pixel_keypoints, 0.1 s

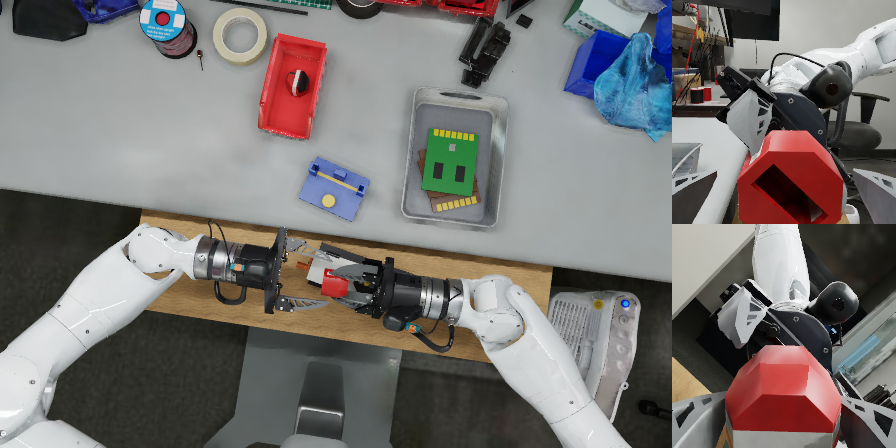R -3 103 859, -99 -16 1, 11 -74 -66, 46. L -14 99 860, 99 15 -1, -15 99 -5, 67. Camera 1004, 0 -6 -100

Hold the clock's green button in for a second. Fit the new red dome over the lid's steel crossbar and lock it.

R566605500497593483499582518 L406564500469620500477541501
